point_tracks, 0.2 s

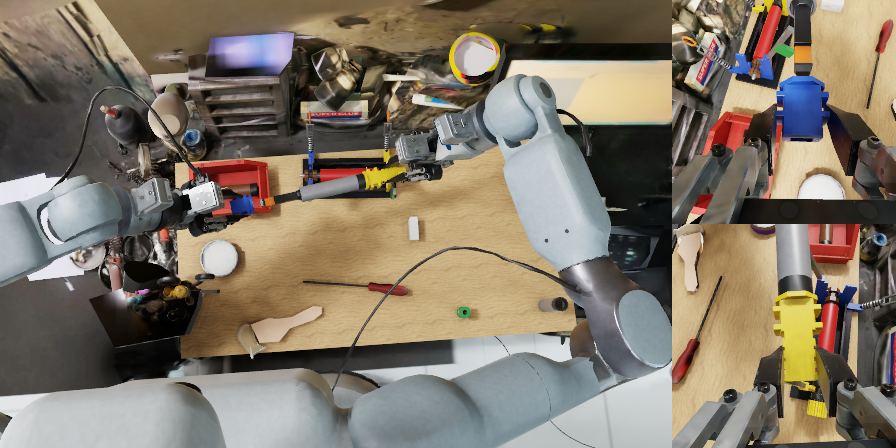R 95 -90 1139, -59 27 76, -24 -96 15, 23. L -168 -31 1102, 63 -5 78, 27 95 -15, 35. Camera 1460, 0 -16 -99
0: (434.5, 151.4, 1.048)
1: (390.8, 186.0, 1.135)
2: (384.8, 163.8, 1.142)
10: (186.1, 208.8, 1.009)
11: (245.0, 221.3, 1.098)
12: (237.5, 192.1, 1.106)

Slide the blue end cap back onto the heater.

0: (434.4, 151.3, 1.047)
1: (389.1, 180.0, 1.137)
2: (386.3, 169.7, 1.140)
10: (190.9, 207.9, 1.012)
11: (247.5, 211.6, 1.103)
12: (244.7, 201.0, 1.106)
